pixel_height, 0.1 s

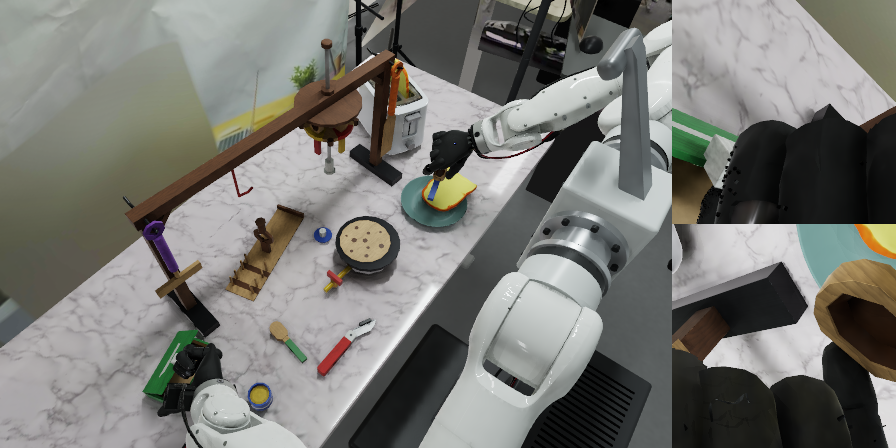R 266 934 850, -5 99 -16, 93 -2 -37, 28, tips 17 -133 209, 30 -157 194, 12 -122 113, 25 -126 115, 25 -115 98. L -330 914 313, -94 35 -3, 9 33 94, 89, tips -53 110 197, -49 225 197, -8 130 109, -4 126 98, 9 126 85. Camera 1052, 0 81 59, 100 0 0

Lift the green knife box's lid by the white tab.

R430178125500502501472t500500500i500499500 L157369150500500500503t500500500i501500500
